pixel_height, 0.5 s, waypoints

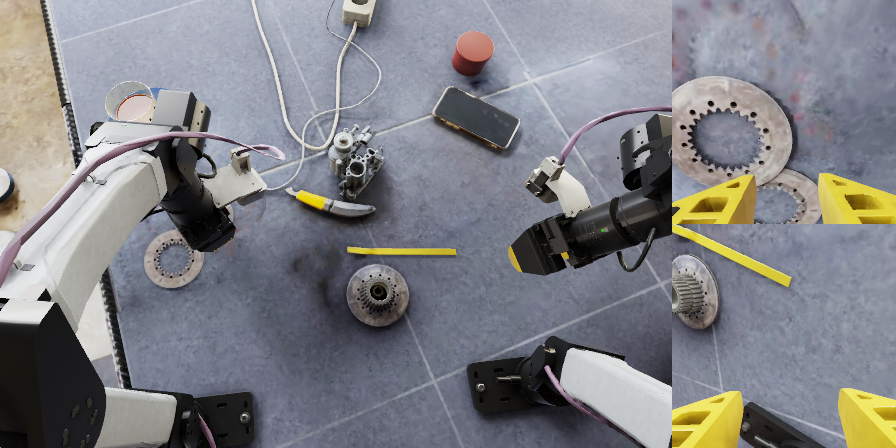R 265 582 144, -46 88 -6, 82 45 35, 49. L -190 634 199, 1 100 -1, 61 -2 -79, 32. Camera 694, 0 95 30, 100 0 0

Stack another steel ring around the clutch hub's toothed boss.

R529253111500500500499 L210224047503502501499
